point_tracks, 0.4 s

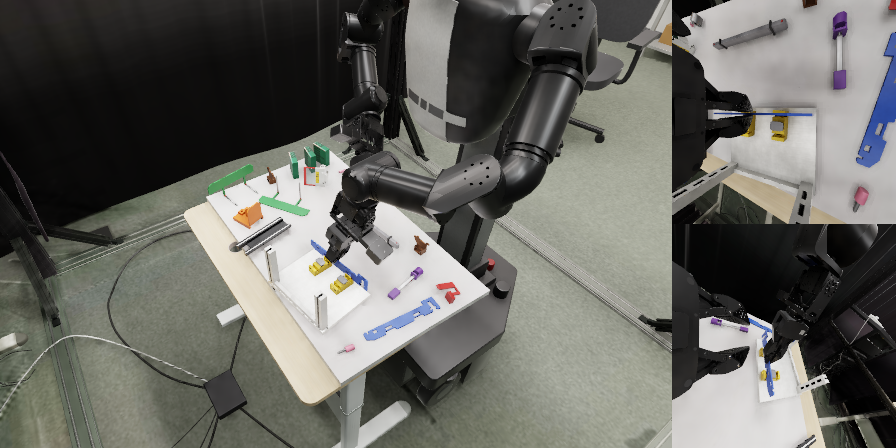R 71 -30 1178, -10 96 -27, -68 13 72, 41. L -3 97 1194, -18 56 81, -72 48 -49, 4. Camera 964, 0 -72 -70
0: (365.8, 171.8, 1.210)
1: (370.8, 211.3, 1.156)
2: (354.3, 214.6, 1.200)
10: (343.3, 235.9, 1.097)
11: (331.7, 261.8, 1.188)
12: (338.0, 257.2, 1.200)

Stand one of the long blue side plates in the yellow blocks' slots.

0: (365.9, 171.8, 1.210)
1: (370.8, 211.3, 1.157)
2: (354.3, 214.7, 1.201)
10: (341.4, 236.9, 1.099)
11: (330.7, 262.4, 1.192)
12: (336.1, 258.5, 1.201)
